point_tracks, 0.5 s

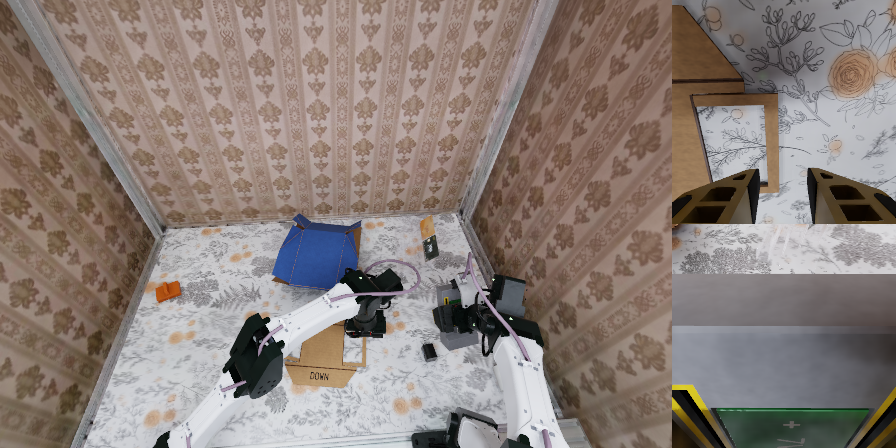R 304 216 799, -15 7 99, 97 -18 16, 82. L 83 294 854, 12 64 76, 99 -3 -14, 29. Camera 896, -1 -67 -74
0: (485.7, 320.7, 0.681)
1: (437.8, 314.2, 0.791)
2: (474.7, 305.3, 0.807)
10: (364.4, 314.1, 0.763)
11: (375.9, 333.4, 0.850)
12: (357.7, 333.0, 0.857)

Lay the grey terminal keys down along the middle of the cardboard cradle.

0: (485.6, 320.7, 0.681)
1: (445.4, 312.4, 0.794)
2: (467.2, 307.1, 0.804)
10: (364.3, 319.1, 0.770)
11: (373.1, 339.7, 0.856)
12: (354.9, 338.8, 0.860)
